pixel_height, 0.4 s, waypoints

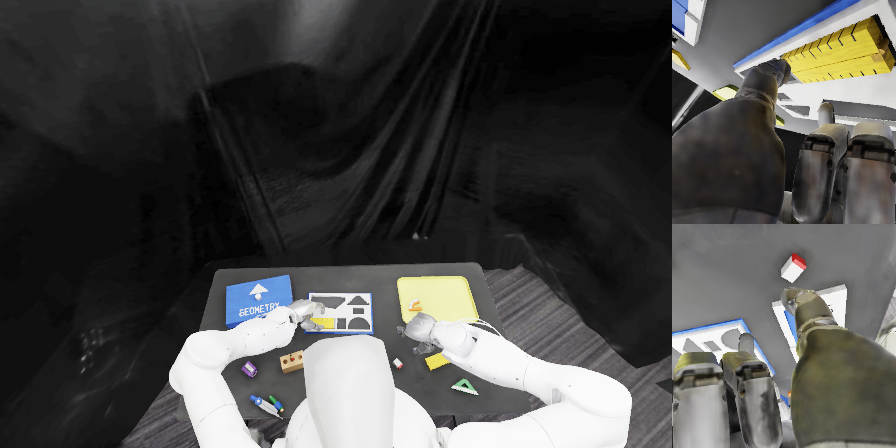R 220 1104 429, -3 100 9, 54 9 -84, 47, tips -50 -69 201, -48 -125 200, -22 -77 99, -3 -78 93, 16 -85 82. L -96 1181 547, 45 89 1, -1 0 100, 45, tips -53 65 199, -52 119 198, -28 75 100, -8 77 94, 9 86 86. Camera 1231, -2 75 66, 100 3 0

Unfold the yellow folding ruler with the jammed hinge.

R441356049502528472503t500500500i500501500 L320319060500500500503t500500500i500500500r500500500
